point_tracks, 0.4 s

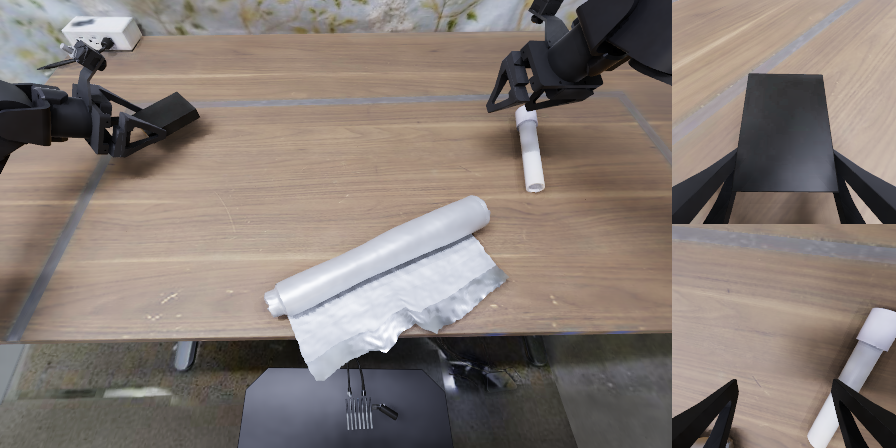R 279 -189 471, -20 21 96, 97 -11 23, 72. L -323 -173 517, 57 -18 80, 70 62 -36, 65. Base. Camera 412, 0 -51 -86
0: (590.4, 44.4, 0.356)
1: (488.2, 104.8, 0.460)
2: (536.6, 103.6, 0.481)
10: (57.9, 116.4, 0.421)
11: (161.3, 136.8, 0.501)
12: (138.0, 112.4, 0.532)
base: (0.000, 0.000, 0.000)

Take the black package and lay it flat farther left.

0: (608.2, 44.8, 0.364)
1: (511.5, 106.4, 0.476)
2: (563.3, 110.8, 0.481)
10: (58.2, 131.6, 0.440)
11: (156.3, 146.8, 0.525)
12: (134.1, 125.6, 0.552)
